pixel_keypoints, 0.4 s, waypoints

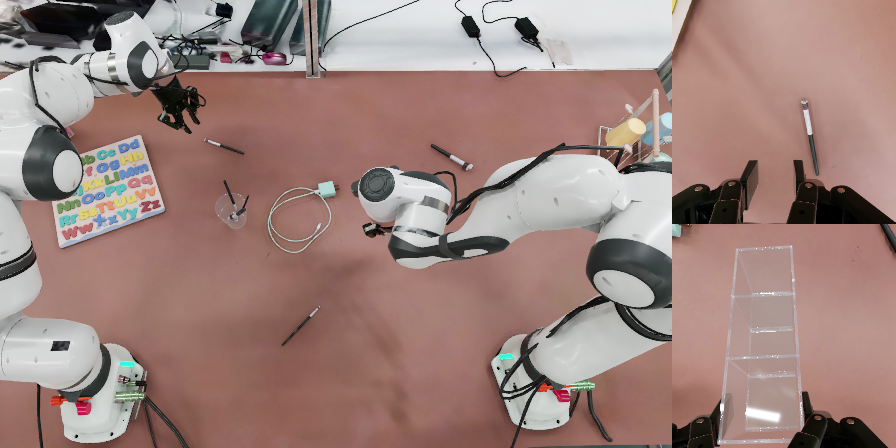R 151 8 1203, 21 20 96, 91 -39 -11, 62. L -415 -284 1329, 20 51 84, 55 -76 34, 35. Camera 1220, 1 -43 -90

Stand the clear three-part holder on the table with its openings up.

R546528501536530502552525508 L355323565379356559371373560
